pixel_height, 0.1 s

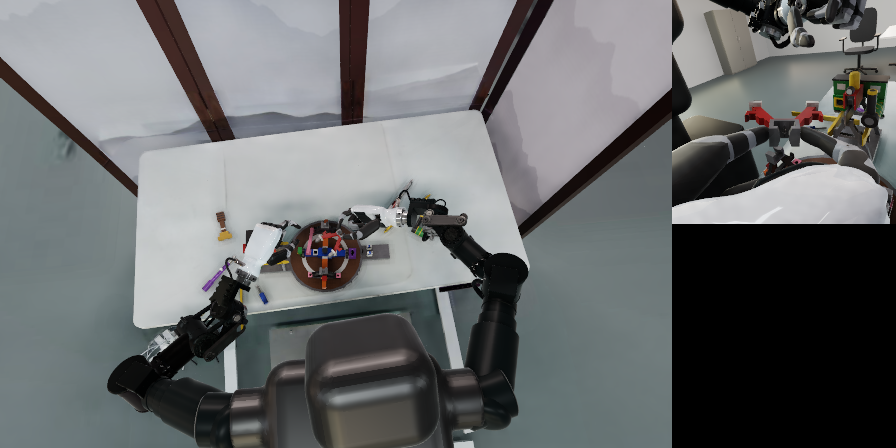R 0 1059 380, -78 5 -63, -61 17 77, 22, tips -30 132 183, -35 170 191, -34 130 137, -57 133 135, -75 133 133. L -112 1000 354, 85 45 26, 11 -64 76, 29, tips 48 128 182, 54 172 190, 48 129 136, 70 130 131, 89 132 128. Camera 1244, -1 93 36, 100 2 0

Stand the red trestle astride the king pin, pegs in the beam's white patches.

R339234184515491494478t500499500i500500500 L298235245500500500504t500500500i500500500r500500500
